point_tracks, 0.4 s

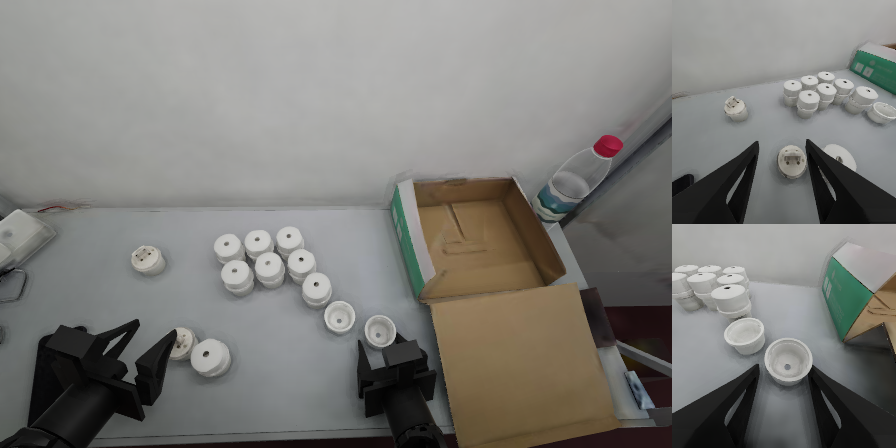R 69 193 530, -22 -51 83, 97 -18 15, 58. L -256 152 456, 23 -51 83, 96 24 -12, 57. Camera 565, 3 -54 -84
0: (409.6, 418.3, 0.430)
1: (355.9, 349.3, 0.524)
2: (401.8, 337.9, 0.535)
10: (74.5, 420.2, 0.356)
11: (176.5, 341.2, 0.451)
12: (126.9, 325.7, 0.460)

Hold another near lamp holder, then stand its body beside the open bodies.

0: (419.4, 438.0, 0.393)
1: (359.9, 360.0, 0.487)
2: (410.1, 347.6, 0.498)
10: (95.3, 466.0, 0.338)
11: (196.2, 372.7, 0.434)
12: (143.0, 357.2, 0.442)
